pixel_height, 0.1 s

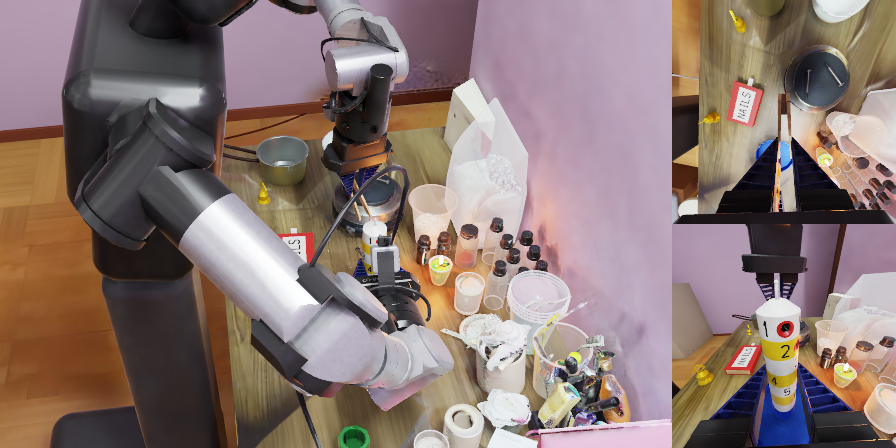R 64 982 984, -16 14 98, 99 0 16, 40. L 34 947 1134, -8 99 15, 91 1 41, 19. Camera 1110, 0 67 74, 100 0 0

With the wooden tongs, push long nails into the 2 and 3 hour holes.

R373261128500500500460 L353180159500499500498
